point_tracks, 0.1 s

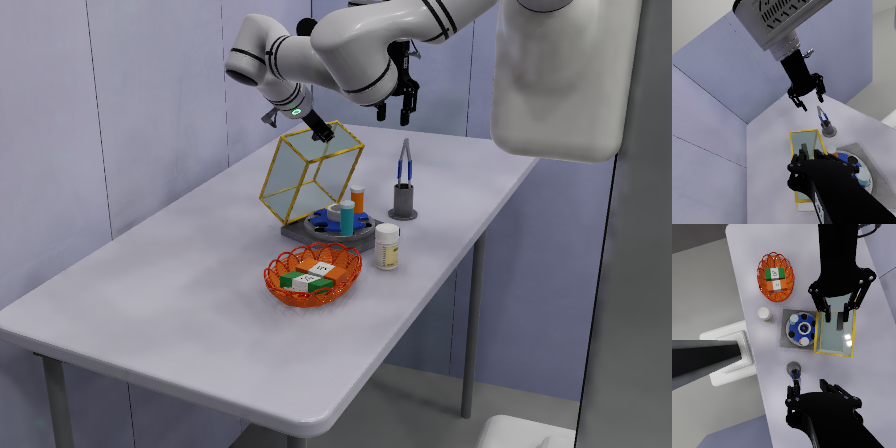R 102 -194 1469, -1 92 39, -80 -24 55, 43. L -23 -161 1409, 28 21 94, 60 72 -34, 23. Camera 592, 1 -92 -39
0: (395.7, 48.4, 1.422)
1: (408.0, 118.7, 1.452)
2: (378.3, 112.7, 1.487)
10: (300.3, 106.0, 1.296)
11: (330.0, 138.6, 1.401)
12: (315.0, 121.5, 1.416)

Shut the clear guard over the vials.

0: (395.7, 48.4, 1.422)
1: (408.2, 118.8, 1.452)
2: (378.2, 112.7, 1.487)
10: (316.5, 126.6, 1.274)
11: (347.1, 161.2, 1.375)
12: (337.0, 141.4, 1.391)
